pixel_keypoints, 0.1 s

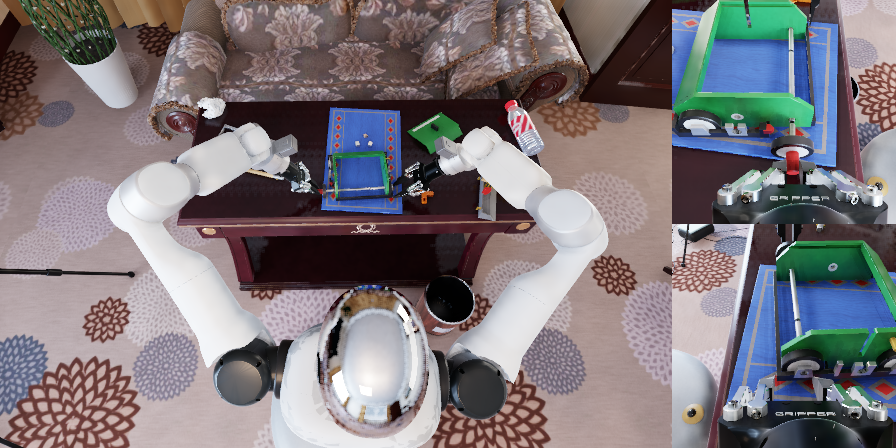R 185 -104 1213, -67 35 65, -2 -89 45, 41. L -55 -101 1205, 56 35 75, 7 88 -46, 14. Camera 1054, 1 -46 -89

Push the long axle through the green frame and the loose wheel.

R590425500560461502558440498 L458425500483455503482447497
